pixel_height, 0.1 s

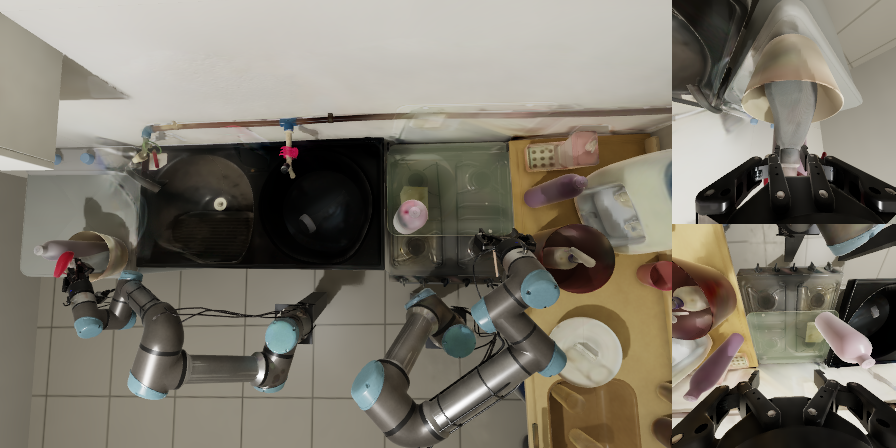R 376 1095 64, 1 88 48, -100 1 1, 88. L -1124 1302 -43, -59 41 70, -75 3 -66, 35. Camera 1531, -9 99 8, 100 9 0

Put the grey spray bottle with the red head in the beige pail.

L076264224500500499465
